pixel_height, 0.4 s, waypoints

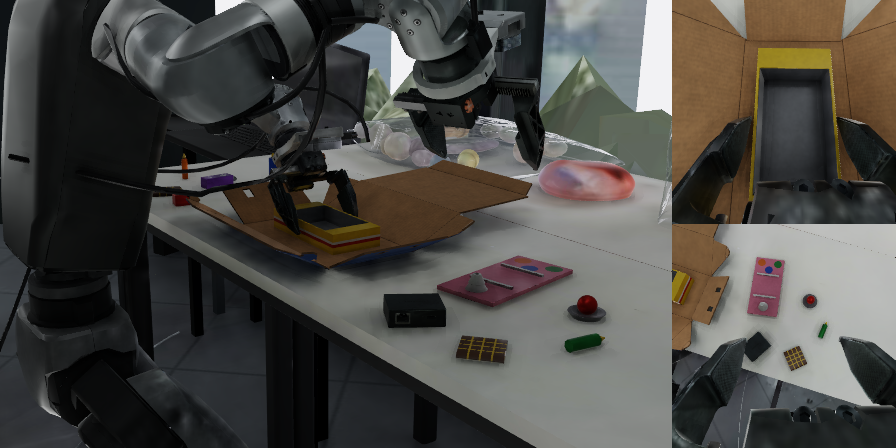R 133 150 759, 38 79 48, 79 -1 -61, 86. L -14 304 1085, 36 75 -56, -84 1 -54, 81. Camera 326, 0 27 96, 100 0 0

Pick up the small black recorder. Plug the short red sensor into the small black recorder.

R465202132512473497500 L311197049500499500501
